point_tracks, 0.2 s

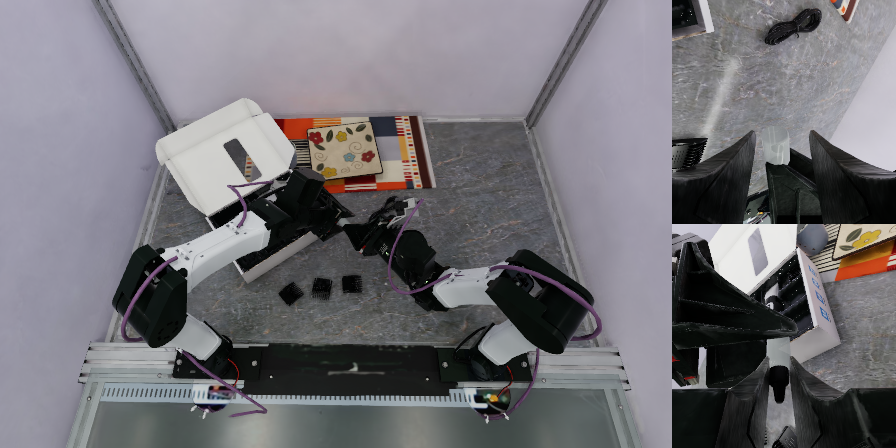R 36 6 918, -58 -66 48, 63 1 78, 15. L 18 -10 931, 48 -11 87, 56 -72 -41, 43. Camera 944, -3 -49 -87
0: (383.8, 262.7, 0.860)
1: (346.7, 226.5, 0.904)
2: (355.6, 226.6, 0.931)
10: (317.0, 225.6, 0.827)
11: (351.1, 210.0, 0.919)
12: (336.0, 229.2, 0.944)

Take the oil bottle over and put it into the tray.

0: (383.8, 262.7, 0.860)
1: (347.7, 226.5, 0.907)
2: (354.7, 226.6, 0.929)
10: (316.6, 226.2, 0.828)
11: (350.6, 211.2, 0.920)
12: (335.1, 230.4, 0.945)
